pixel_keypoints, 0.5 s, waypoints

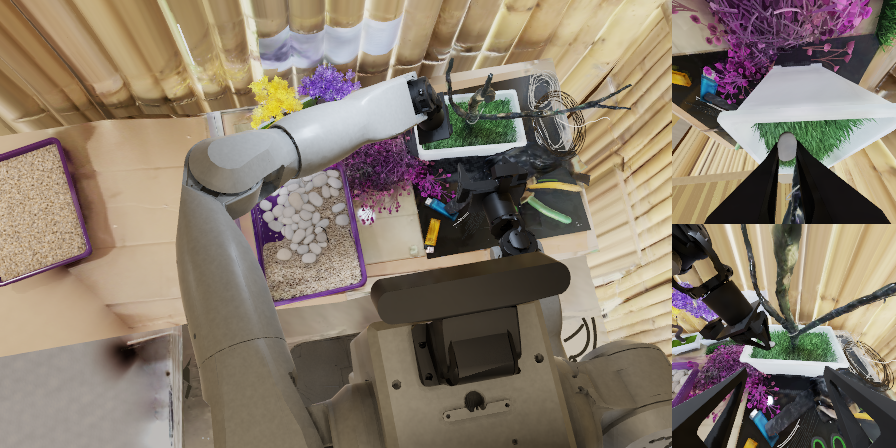R 301 -120 1222, -17 -82 55, 99 -15 7, 90. L 235 -206 1323, 40 17 90, -9 -97 22, 18. Camera 1365, 2 -23 -97

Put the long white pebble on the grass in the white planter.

R664483500621419500670407500 L592339508606359506607371509
